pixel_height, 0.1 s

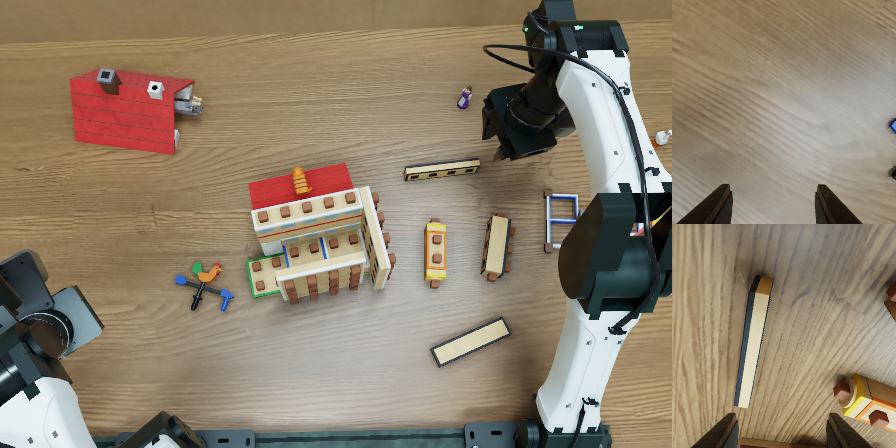R 244 771 403, -20 98 -1, 33 6 -94, 37. L -345 724 132, -23 90 37, 84 -1 55, 33. Camera 906, 0 94 34, 100 0 0

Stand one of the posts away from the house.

R497139101496520508501 L066319173498501500501
